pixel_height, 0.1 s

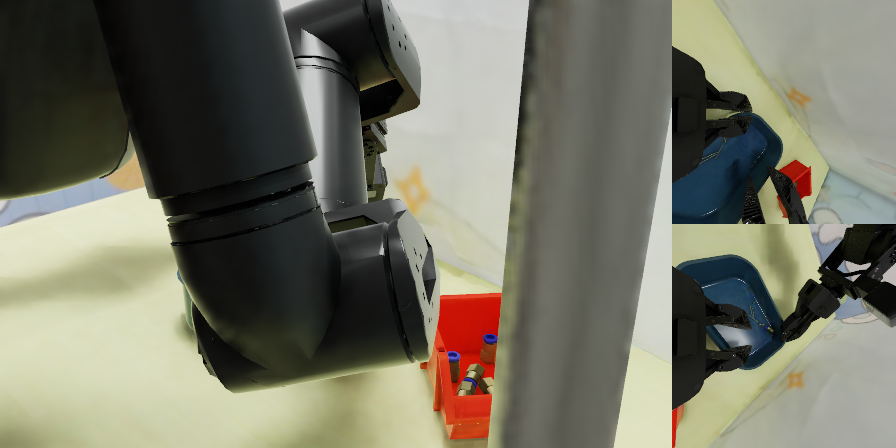R -3 400 858, -5 77 63, 99 -4 14, 30. L -13 439 974, 71 70 -12, -8 -8 -99, 6. Camera 498, 0 41 91, 100 0 0

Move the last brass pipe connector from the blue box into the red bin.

R309240086506512505499 L326224059500500500495
